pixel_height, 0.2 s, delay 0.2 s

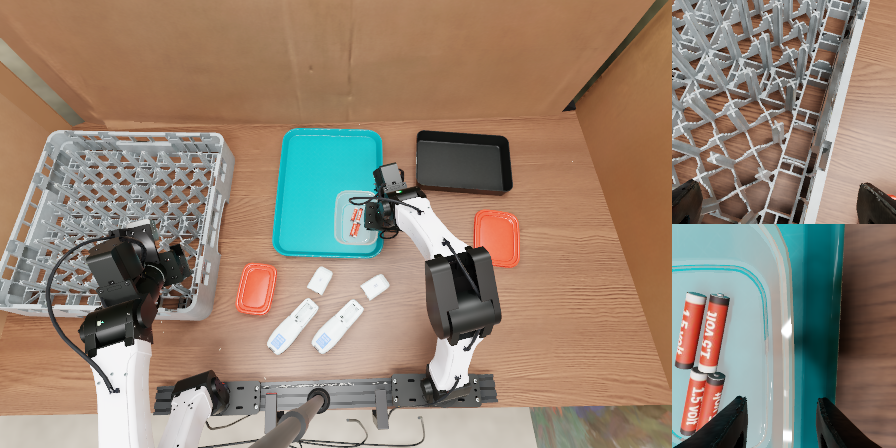R 100 898 364, -16 96 23, 98 17 -4, 29. L -366 717 220, -19 74 65, 96 1 27, 72. Camera 945, -1 93 37, 100 1 0

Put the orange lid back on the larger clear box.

R378210092507500502501 L163254227500500500501
